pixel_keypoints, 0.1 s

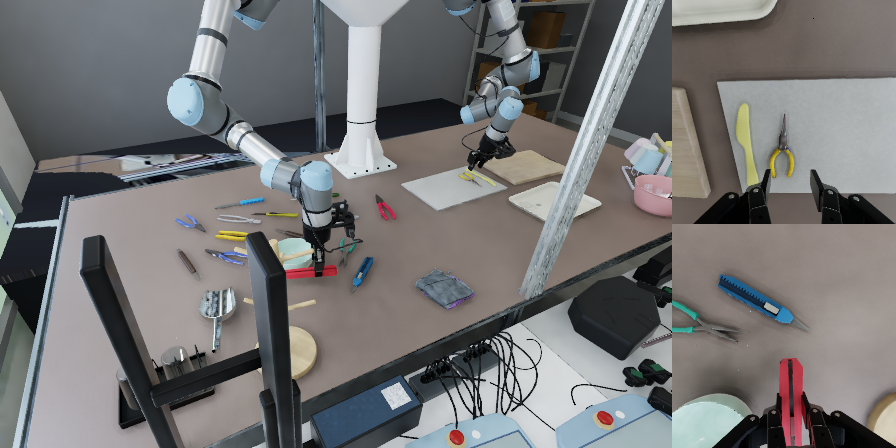R -51 129 1084, -1 83 56, 13 55 -82, 26. L 589 -241 1614, -15 61 78, -90 25 -37, 51. Camera 789, 0 -83 -56

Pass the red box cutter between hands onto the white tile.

R485515505486562495487569515 L651383500631418498646412501
